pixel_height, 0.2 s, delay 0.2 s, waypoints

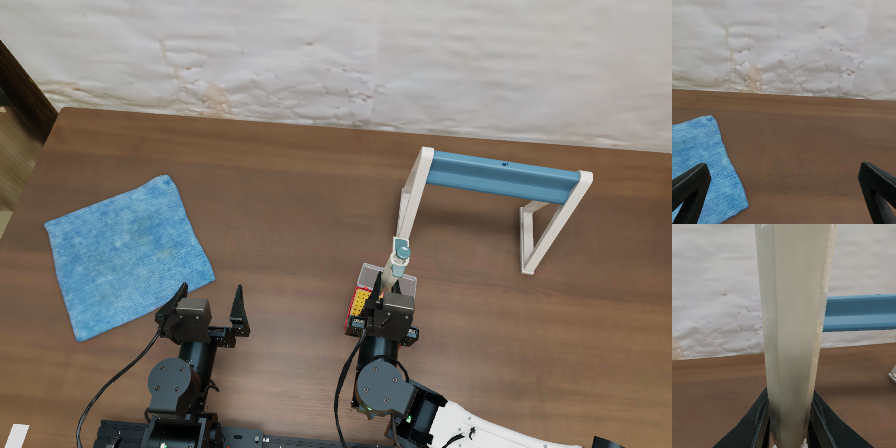R 93 660 230, 17 0 99, 98 6 -16, 23. L -201 739 238, 7 8 99, 100 -6 -6, 96. Camera 918, 2 89 45, 100 -2 0

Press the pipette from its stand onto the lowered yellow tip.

R385282249496500492477 L212291179
